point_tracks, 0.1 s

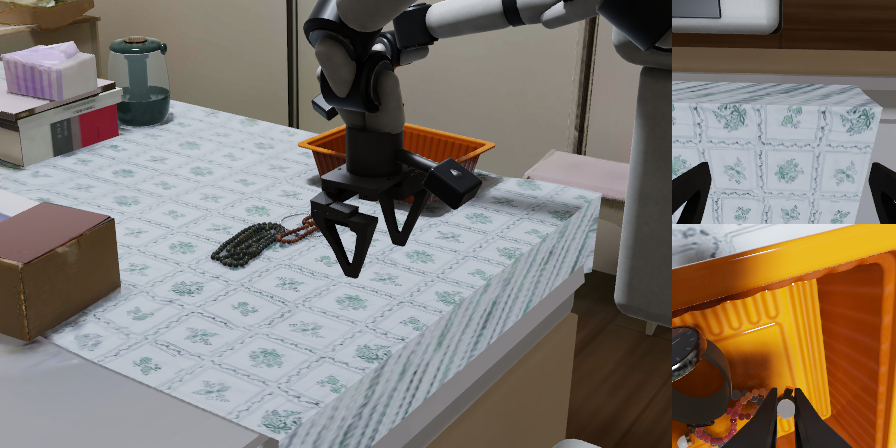R 40 -140 1742, -18 80 57, -62 -54 57, 9. L 41 27 1066, 2 92 39, -56 33 -76, 89. Camera 616, 0 -92 -39
0: (374.3, 77.5, 1.673)
1: (365.6, 144.8, 1.734)
2: (354.6, 136.2, 1.750)
10: (374.5, 139.0, 1.020)
11: (346.5, 269.9, 1.025)
12: (402.8, 232.5, 1.108)

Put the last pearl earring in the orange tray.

0: (373.7, 88.8, 1.684)
1: (364.2, 154.7, 1.745)
2: (354.1, 146.3, 1.761)
10: (374.4, 139.3, 1.020)
11: (346.6, 270.1, 1.025)
12: (402.8, 232.7, 1.108)
